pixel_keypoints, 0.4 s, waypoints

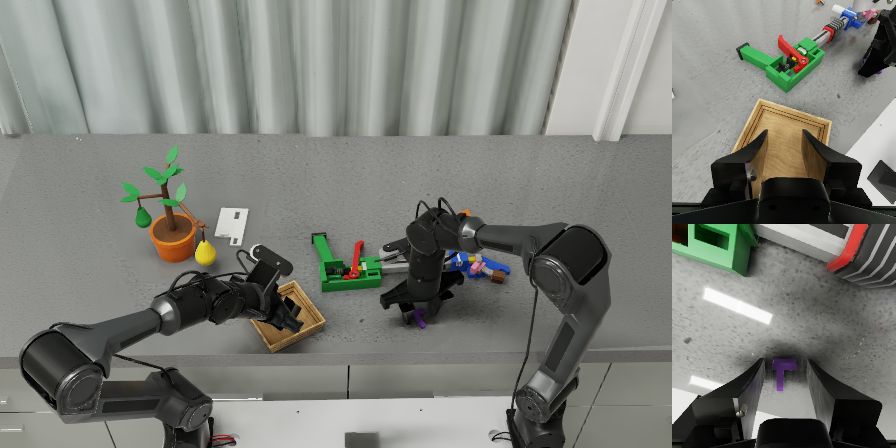R 151 156 1341, 0 71 71, 92 -27 27, 46. L -91 142 1300, 43 16 89, 77 46 -45, 38. Camera 1065, 0 -71 -70

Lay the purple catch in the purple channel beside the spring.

R588563500564637499599620501 L412614500461634499435607501
